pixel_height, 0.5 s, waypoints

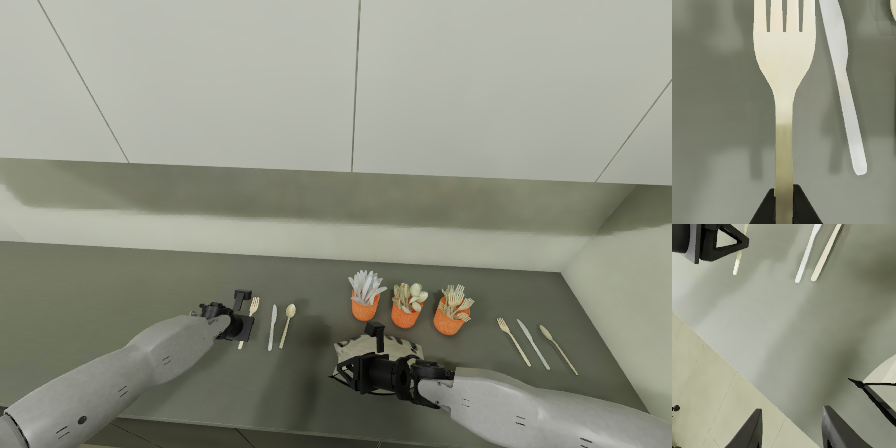R 25 689 260, -74 57 36, 68 64 37, 29. L -275 800 407, 8 93 36, 99 -2 -16, 8. Base. Camera 894, 0 67 74, 100 0 0

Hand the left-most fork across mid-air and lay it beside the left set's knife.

R349374198499504499501 L248333033470478503494 B500500500
